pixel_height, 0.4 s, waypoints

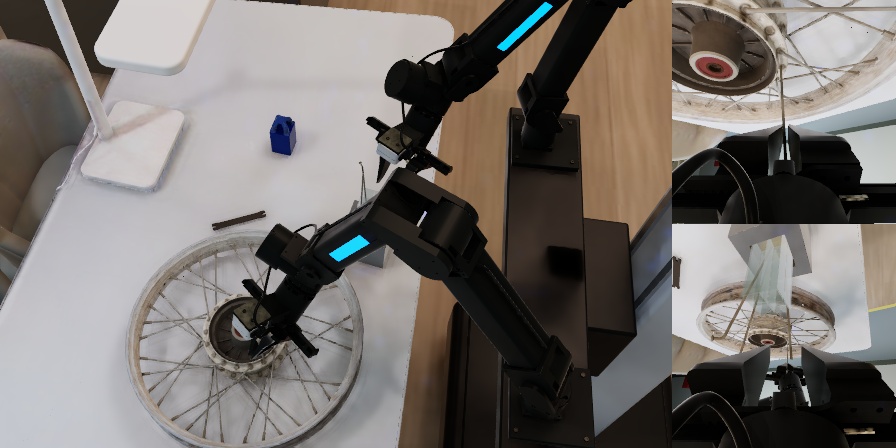R 91 993 706, -45 74 -49, 78 6 -62, 26. L -133 1068 419, -55 67 -50, 66 -2 -76, 1. Camera 1218, 0 85 53, 100 0 0

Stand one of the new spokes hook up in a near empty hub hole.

R388182225500500500501 L256353141501500499499
